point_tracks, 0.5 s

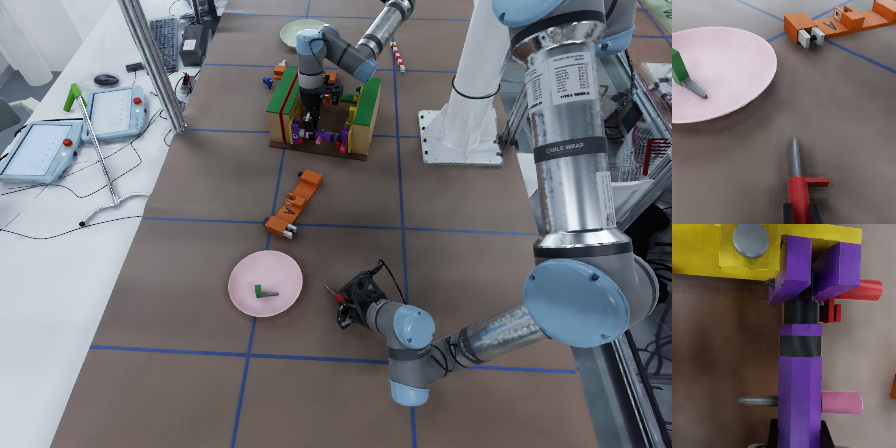R -77 -303 1395, 1 74 68, -22 66 -72, 31. L 25 207 1081, -42 2 91, 75 -56 36, 16. Camera 1026, 0 -58 -82
0: (311.1, 100.6, 1.314)
1: (315.0, 130.2, 1.414)
2: (311.1, 137.9, 1.377)
10: (368.2, 311.2, 0.972)
11: (350.5, 299.2, 1.087)
12: (340.4, 307.8, 1.074)

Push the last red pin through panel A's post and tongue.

0: (311.2, 100.6, 1.314)
1: (313.9, 132.5, 1.402)
2: (312.4, 135.6, 1.388)
10: (364.6, 296.8, 0.947)
11: (345.6, 287.6, 1.060)
12: (339.5, 291.9, 1.053)
